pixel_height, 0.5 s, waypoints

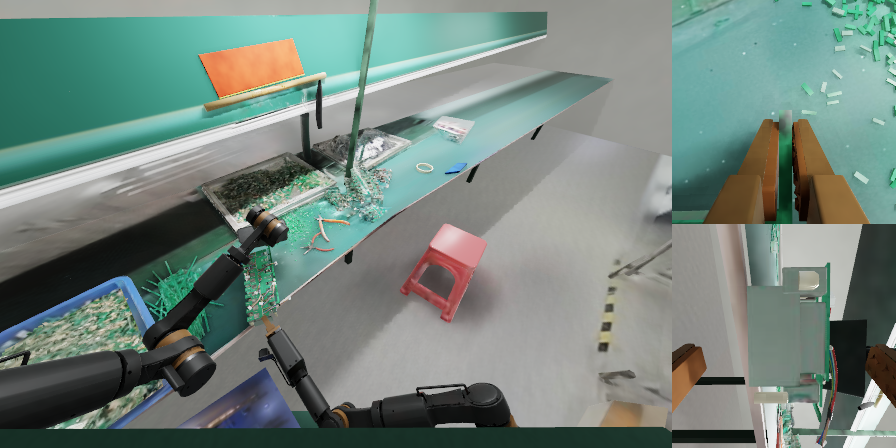R -185 641 266, -64 0 77, 1 -100 0, 72. L -243 618 555, -16 88 45, 94 0 33, 5. Base. Camera 661, 0 69 73, 100 0 0

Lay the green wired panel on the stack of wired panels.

R268326020500499499500 L268244043501499501495 B500500501
